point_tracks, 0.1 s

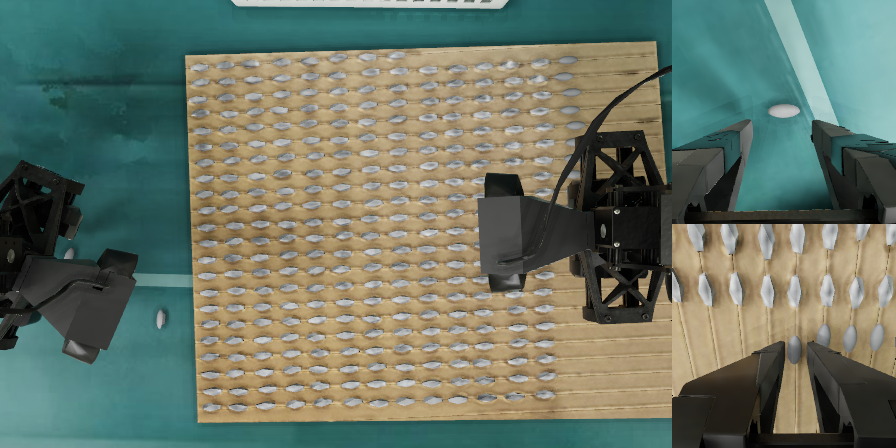R 226 2 651, 2 -1 100, -5 -100 -1, 7. L -262 30 667, 5 6 100, -39 92 -4, 29. Camera 686, -3 -5 -100
0: (636.0, 228.0, 0.531)
1: (584.1, 240.3, 0.651)
2: (582.9, 211.3, 0.651)
10: (-12.0, 253.8, 0.547)
11: (45.8, 280.4, 0.666)
12: (67.0, 232.0, 0.668)

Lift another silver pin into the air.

0: (629.9, 227.2, 0.538)
1: (581.7, 237.7, 0.658)
2: (580.7, 213.0, 0.658)
10: (-3.9, 253.2, 0.557)
11: (48.5, 279.2, 0.675)
12: (69.2, 232.1, 0.678)
